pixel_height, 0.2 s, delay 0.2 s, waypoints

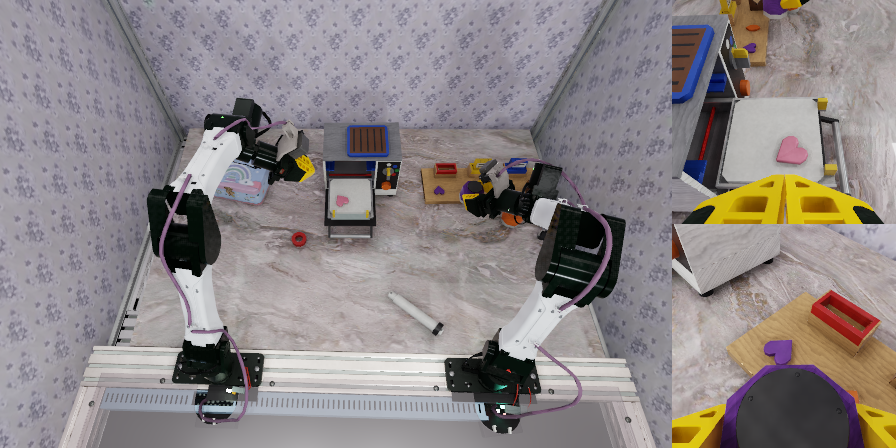R 341 812 599, -59 48 65, 72 -5 69, 52. L -80 693 578, 87 50 0, -1 2 -100, 0. Camera 906, -2 85 53, 100 2 0

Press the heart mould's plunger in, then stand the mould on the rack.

R470199068495499502488 L309171214500501500500
